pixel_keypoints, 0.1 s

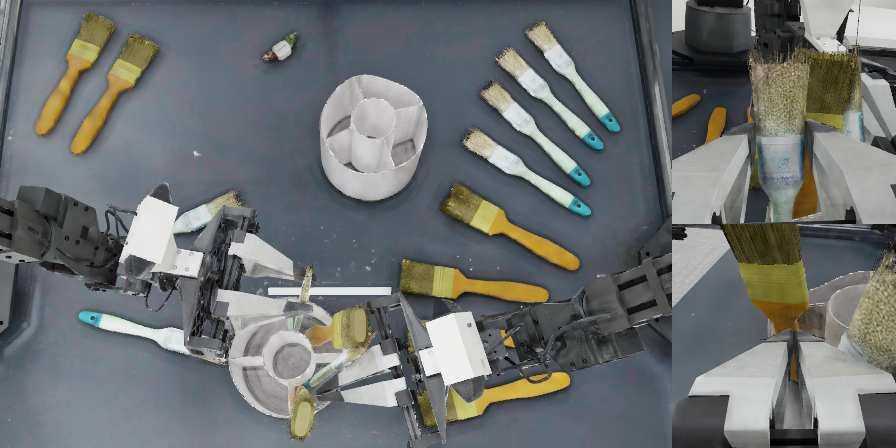R -8 169 690, -96 29 5, -26 -93 27, 0. L -39 70 686, 99 15 -7, -17 89 -42, 26. Camera 822, 0 -28 -96

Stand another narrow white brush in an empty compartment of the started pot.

R612700525505761538501733538 L346576498459619506463590491
